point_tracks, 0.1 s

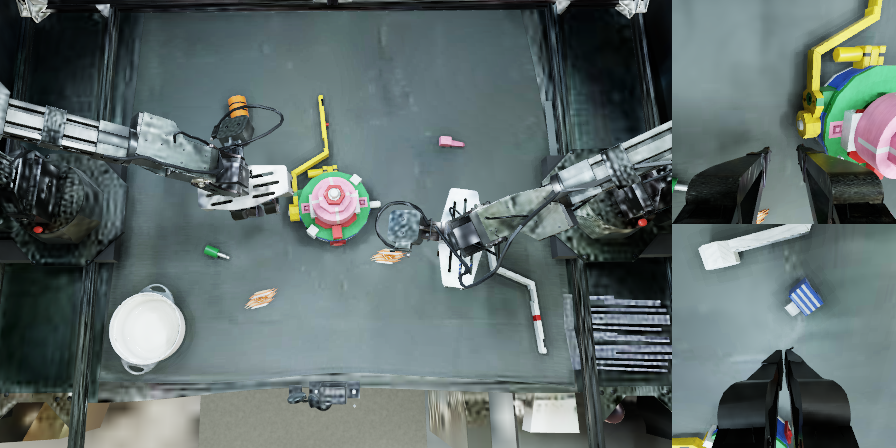R 187 39 942, -8 17 98, -13 98 -18, 0. L -116 -24 954, 28 22 93, 95 -17 -25, 20. Camera 990, 0 -24 -97
0: (469.3, 236.6, 0.824)
1: (447.8, 241.6, 0.943)
2: (446.7, 253.2, 0.940)
10: (236.6, 191.2, 0.842)
11: (279.1, 208.1, 0.949)
12: (257.5, 212.2, 0.959)

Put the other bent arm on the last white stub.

0: (475.7, 240.4, 0.823)
1: (453.6, 243.4, 0.943)
2: (453.4, 255.3, 0.940)
10: (236.7, 189.5, 0.844)
11: (279.1, 206.2, 0.951)
12: (257.6, 210.2, 0.961)
